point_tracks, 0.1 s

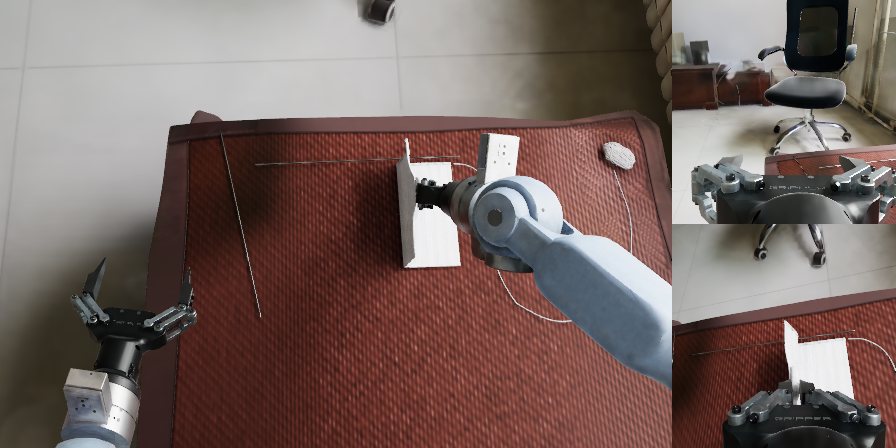R 121 -49 1302, -28 -14 95, 95 9 29, 8. L -234 48 1144, 11 -76 64, 99 12 -3, 103. Camera 1267, 0 -40 -92
0: (455.1, 198.6, 1.188)
1: (412.0, 188.1, 1.298)
2: (430.6, 190.2, 1.306)
10: (123.6, 343.9, 1.067)
11: (197.0, 268.2, 1.143)
12: (99.1, 256.7, 1.146)

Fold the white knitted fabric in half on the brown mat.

0: (456.2, 195.2, 1.186)
1: (416.0, 184.6, 1.297)
2: (429.1, 186.1, 1.303)
